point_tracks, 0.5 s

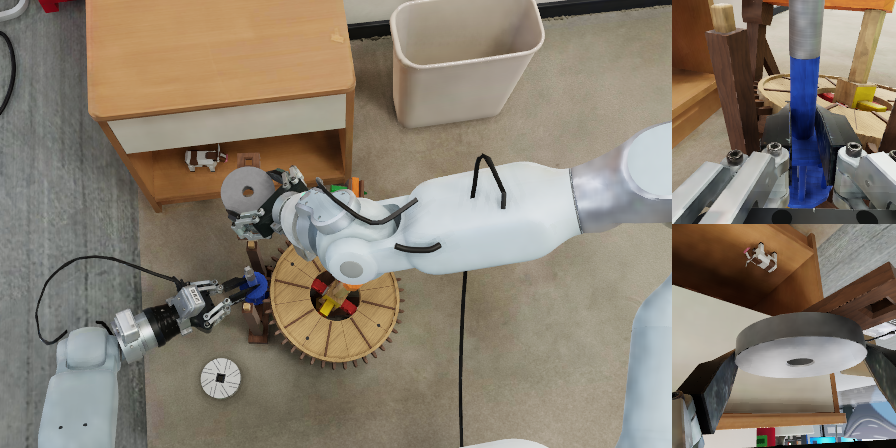R -129 -45 1123, -53 -22 82, -67 70 -25, 80. L -146 103 1323, 87 -38 32, 48 83 -30, 15. Camera 1443, 0 -34 -94
0: (287.7, 210.2, 1.025)
1: (272.1, 170.4, 1.135)
2: (224.8, 216.7, 1.110)
10: (188.8, 311.9, 1.285)
11: (257.0, 291.4, 1.318)
12: (248.1, 274.5, 1.328)

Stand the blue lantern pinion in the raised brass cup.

0: (276.5, 285.9, 1.103)
1: (257.8, 250.4, 1.210)
2: (229.7, 275.2, 1.196)
10: (188.7, 311.8, 1.285)
11: (255.1, 287.8, 1.320)
12: (250.0, 278.0, 1.326)
